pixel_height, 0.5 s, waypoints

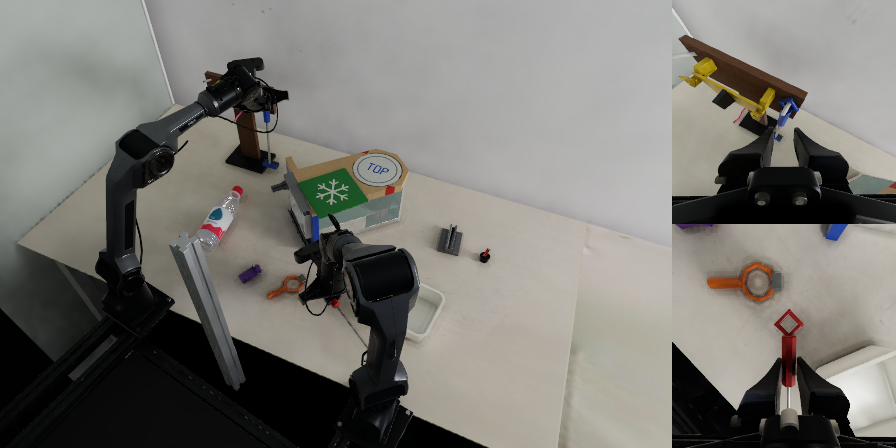R -10 939 600, -6 99 10, 84 0 54, 17. L -195 726 1053, 3 72 70, 99 -10 6, 25. Camera 993, 0 75 66, 100 0 0

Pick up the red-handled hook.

R327302029501496500483 L261105267500500500499
